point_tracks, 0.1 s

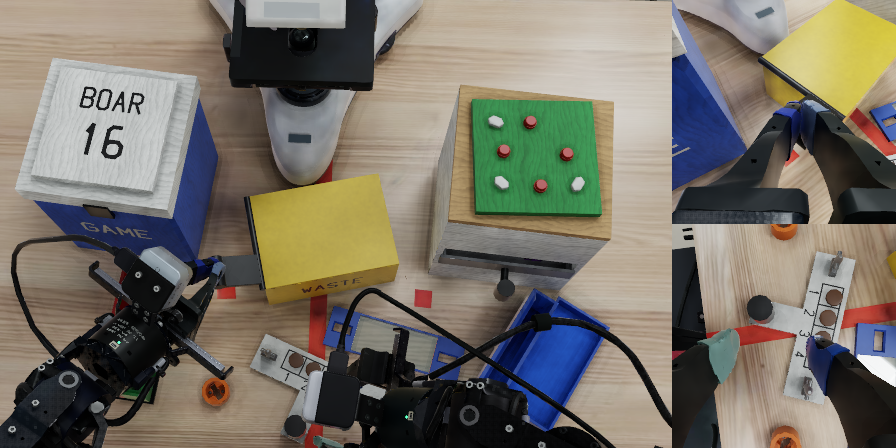R -7 187 815, -63 14 77, 19 -93 32, 45. L -118 43 821, 55 -54 63, 79 58 -20, 0. Camera 903, 0 -33 -94
0: (415.1, 420.5, 0.723)
1: (322.7, 449.6, 0.804)
2: (335.4, 382.6, 0.825)
10: (129.0, 344.3, 0.745)
11: (223.6, 273.2, 0.819)
12: (208.1, 261.2, 0.823)

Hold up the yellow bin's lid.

0: (409.8, 428.3, 0.726)
1: (316.4, 456.7, 0.806)
2: (327.9, 389.9, 0.827)
10: (128.7, 344.2, 0.745)
11: (223.4, 273.3, 0.819)
12: (207.9, 261.3, 0.823)
